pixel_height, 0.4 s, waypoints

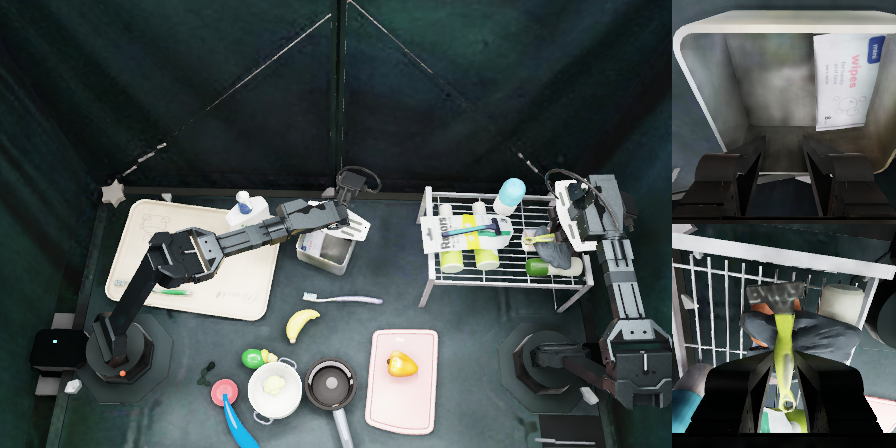R 469 1086 504, 0 100 0, 10 0 -100, 16. L 29 1262 603, 14 94 31, -92 1 39, 35. Camera 1304, 1 90 44, 100 -1 0

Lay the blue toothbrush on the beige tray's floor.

R556236218500500500493 L333231083499515506492
